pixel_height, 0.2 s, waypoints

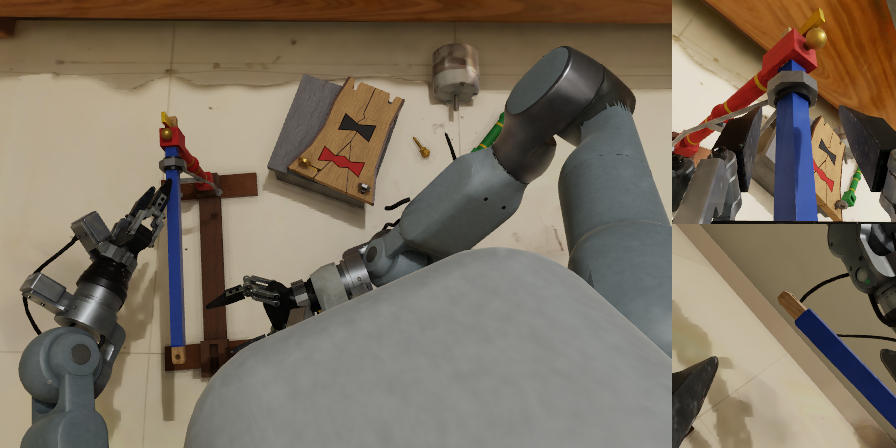R -180 920 35, -94 2 -34, -25 -74 63, 101. L -275 882 251, 27 34 90, 71 -70 5, 50. Camera 1203, 0 98 22, 100 0 0

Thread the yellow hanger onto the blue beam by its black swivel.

R219331284500500500501 L150191340500500500506
